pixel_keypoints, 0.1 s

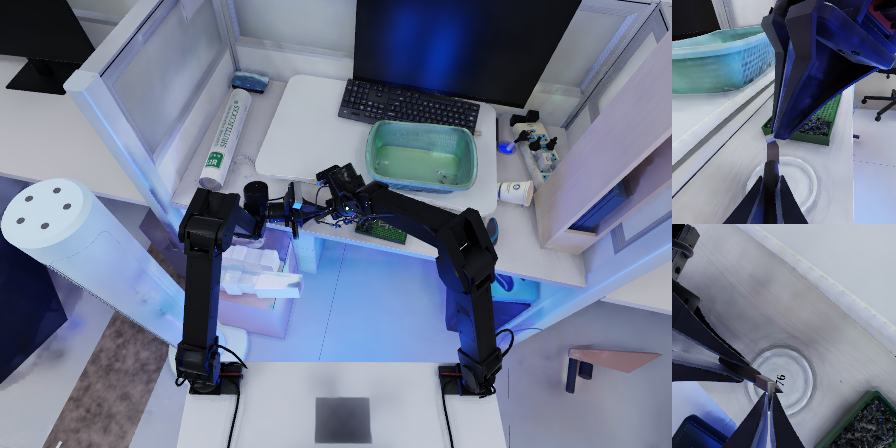R -2 -46 1022, -31 1 95, 85 -44 28, 4. L -44 -39 1048, 98 -7 17, 14 88 -45, 11. Camera 873, 2 -51 -86

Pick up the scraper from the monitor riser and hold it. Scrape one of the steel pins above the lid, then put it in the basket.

R513474502496479503501474500 L442483500485485502484474497
